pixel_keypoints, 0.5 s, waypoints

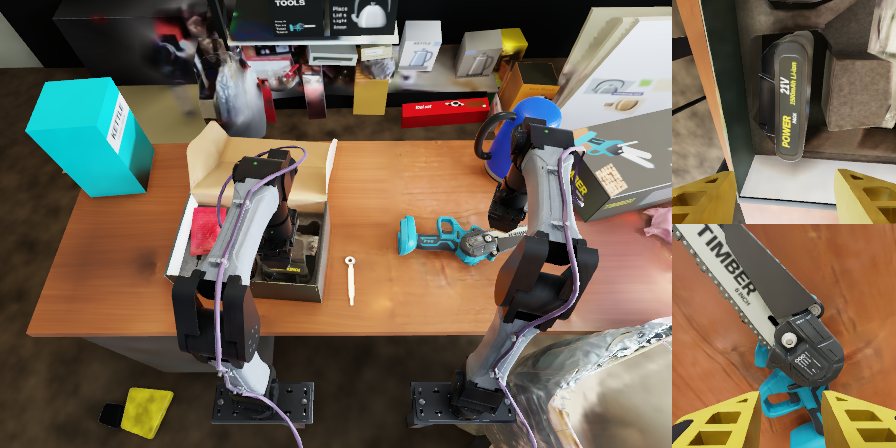R 361 -10 859, 9 52 85, -44 79 -43, 27. L -114 59 835, 1 57 82, 9 -82 57, 46. Camera 923, -2 -49 -87

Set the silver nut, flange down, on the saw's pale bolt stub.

R681444503667480503662508500 L439493500449520502444564498
